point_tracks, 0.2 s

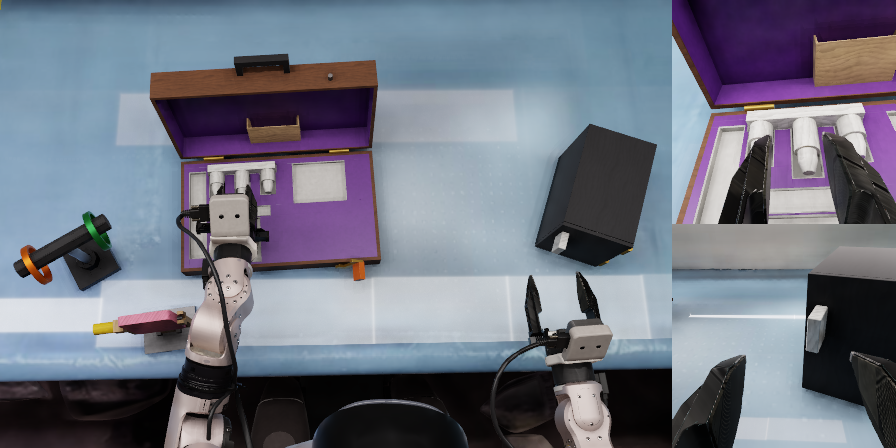R 293 78 853, -6 -94 34, 100 -6 2, 59. L -144 -44 913, -7 -76 65, 100 -4 6, 30. Camera 940, 0 -27 -96
0: (572.4, 374.1, 0.811)
1: (526.3, 284.2, 0.852)
2: (585.1, 280.7, 0.853)
10: (232.2, 260.2, 0.835)
11: (252.8, 192.5, 0.914)
12: (217.7, 193.9, 0.911)

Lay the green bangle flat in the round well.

0: (572.4, 374.1, 0.811)
1: (526.0, 284.1, 0.852)
2: (585.4, 280.7, 0.853)
10: (216.2, 249.1, 0.809)
11: (239.5, 189.1, 0.899)
12: (203.4, 187.1, 0.892)
